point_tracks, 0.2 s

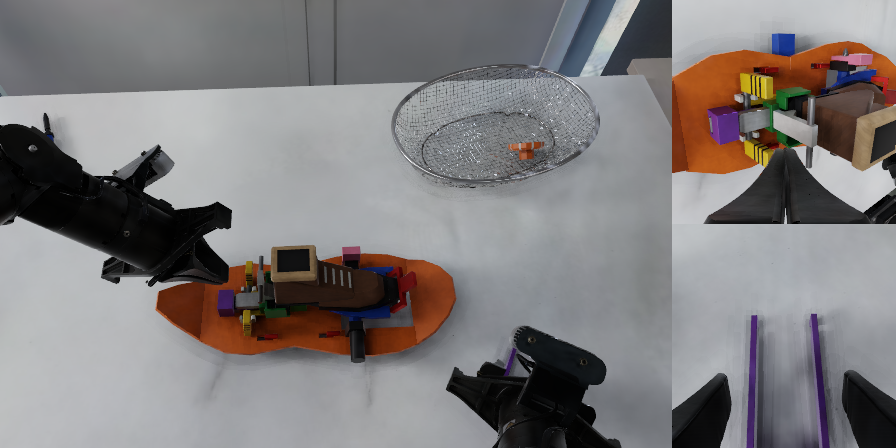R 212 178 607, 31 -12 94, 90 37 -25, 67. L -127 49 586, 58 41 70, 81 -35 -46, 0. Camera 643, 0 -56 -83
0: (531.7, 439.3, 0.494)
1: (491.1, 368.5, 0.618)
2: (568.7, 403.5, 0.597)
10: (119.2, 223.4, 0.502)
11: (222.8, 267.1, 0.581)
12: (209.4, 273.0, 0.591)

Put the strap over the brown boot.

0: (532.0, 435.0, 0.505)
1: (491.2, 365.9, 0.629)
2: (568.1, 400.6, 0.607)
10: (119.0, 223.5, 0.501)
11: (222.7, 267.2, 0.581)
12: (209.3, 273.1, 0.590)
